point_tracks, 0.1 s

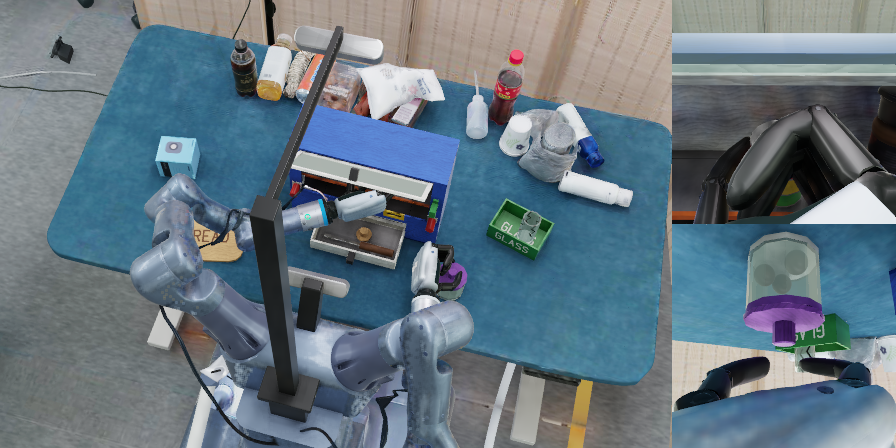R 259 94 1887, 75 0 66, -40 -80 45, 26, tips -2 95 116, -15 118 145, -20 78 90, -37 80 83, -54 81 72. L 86 -118 1908, 28 -75 59, 96 25 -14, 53, tips 2 88 132, 19 131 152, 19 79 82, 36 83 73, 54 83 67. Camera 1787, 0 -49 -87
0: (418.0, 269.6, 1.808)
1: (461.1, 276.3, 1.877)
2: (451.4, 258.9, 1.897)
3: (-0.002, 0.095, 0.116)
4: (-0.015, 0.118, 0.145)
5: (-0.020, 0.078, 0.090)
6: (-0.037, 0.080, 0.083)
7: (-0.054, 0.081, 0.072)
10: (361.1, 211.1, 1.837)
11: (391.9, 174.0, 1.903)
12: (359.4, 166.1, 1.914)
13: (0.002, 0.088, 0.132)
14: (0.019, 0.131, 0.152)
15: (0.019, 0.079, 0.082)
16: (0.036, 0.083, 0.073)
17: (0.054, 0.083, 0.067)

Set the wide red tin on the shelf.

0: (417.9, 269.5, 1.808)
1: (461.8, 277.6, 1.876)
2: (450.7, 257.6, 1.899)
4: (-0.015, 0.117, 0.145)
10: (361.2, 210.1, 1.832)
11: (388.2, 172.0, 1.899)
12: (363.4, 165.9, 1.907)
14: (0.019, 0.132, 0.152)
